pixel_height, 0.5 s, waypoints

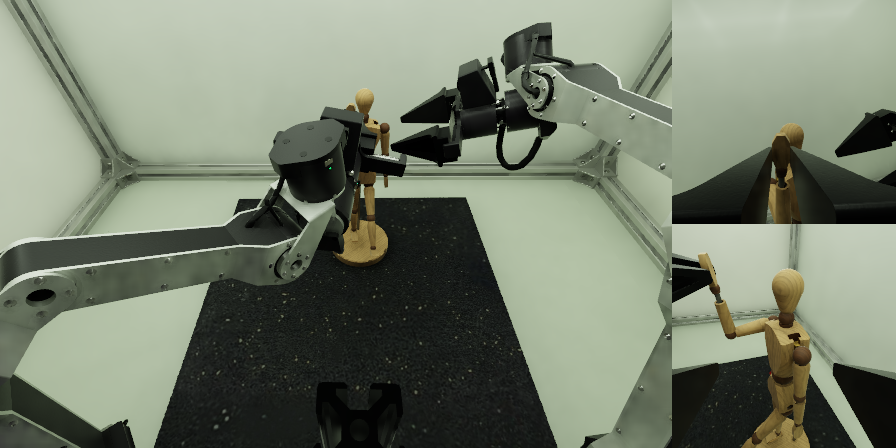R 101 281 483, -90 34 28, 30 0 95, 88. L 13 230 438, 18 -10 98, 98 14 -16, 13. Camera 591, -2 71 70, 100 3 0

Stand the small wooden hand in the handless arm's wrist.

R403131311500500500499 L350119357499500501487
